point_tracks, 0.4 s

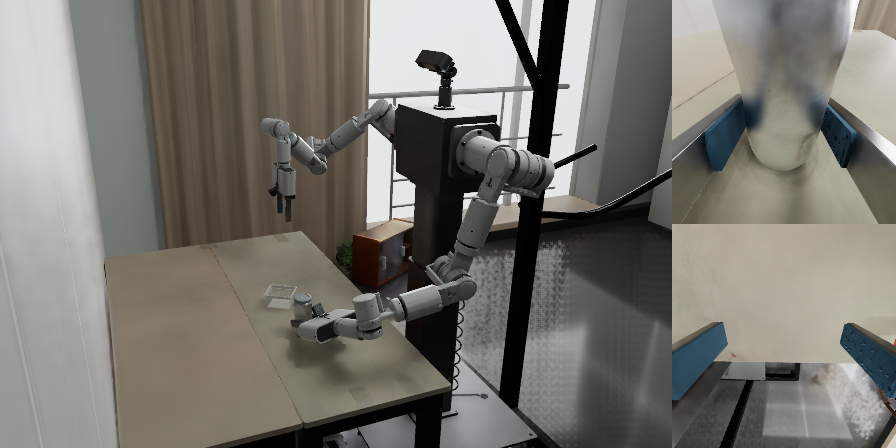R -193 -38 2210, -1 95 32, -38 -30 87, 94. L -99 286 1760, -61 3 79, 77 -22 60, 50. Camera 908, 0 -94 -34
0: (283.7, 182.8, 2.171)
1: (289.0, 218.5, 2.160)
2: (279.8, 209.6, 2.260)
10: (326.7, 324.6, 1.665)
11: (311.9, 316.7, 1.781)
12: (293.0, 324.3, 1.739)

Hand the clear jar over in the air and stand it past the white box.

10: (326.4, 320.6, 1.660)
11: (306.1, 315.3, 1.763)
12: (298.5, 318.3, 1.746)
